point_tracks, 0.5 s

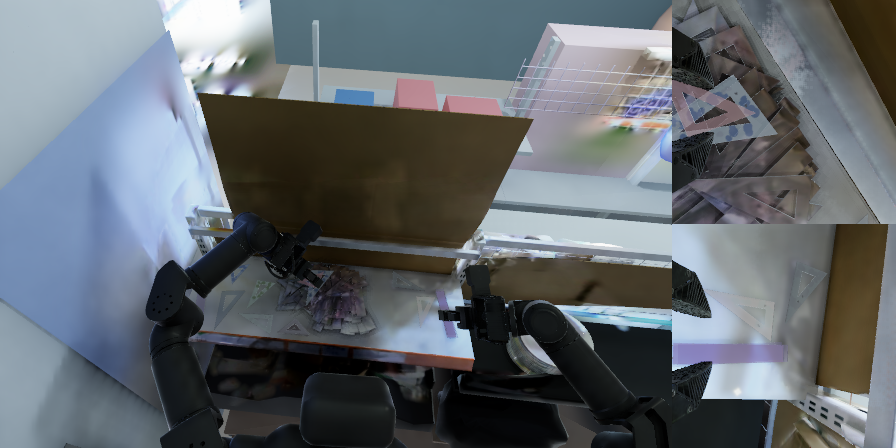R 337 259 1013, -7 19 98, 100 -4 8, 42. L -75 182 1146, 30 44 85, 75 45 -49, 42. Camera 1029, 3 -65 -76
0: (470.4, 316.2, 0.895)
1: (441.6, 313.8, 1.010)
2: (462.4, 312.5, 1.015)
10: (299.0, 267.4, 1.044)
11: (320.0, 284.6, 1.131)
12: (306.4, 274.6, 1.161)

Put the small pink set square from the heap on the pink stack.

0: (470.4, 316.3, 0.895)
1: (441.5, 313.8, 1.010)
2: (462.5, 312.5, 1.015)
10: (298.7, 260.7, 1.022)
11: (319.0, 277.3, 1.112)
12: (307.4, 268.9, 1.137)
